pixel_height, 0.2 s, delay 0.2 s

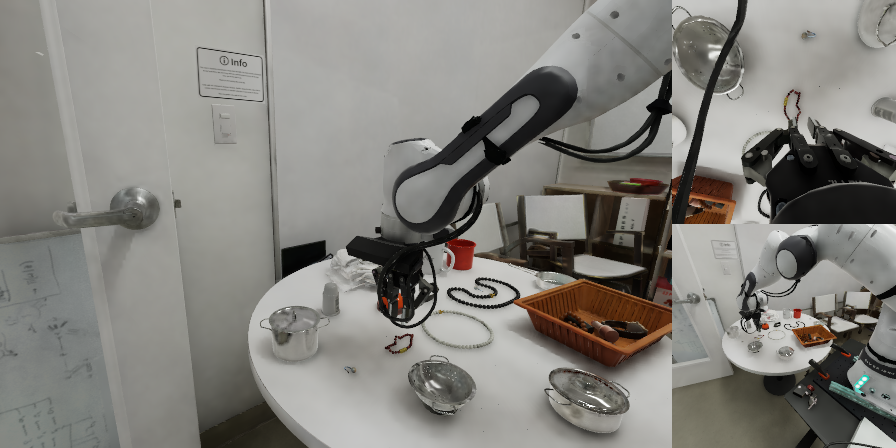R 131 345 616, 1 100 3, -73 -1 69, 21. Camera 403, 0 25 97, 100 -1 0

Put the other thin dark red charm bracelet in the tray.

R398317056497501502501
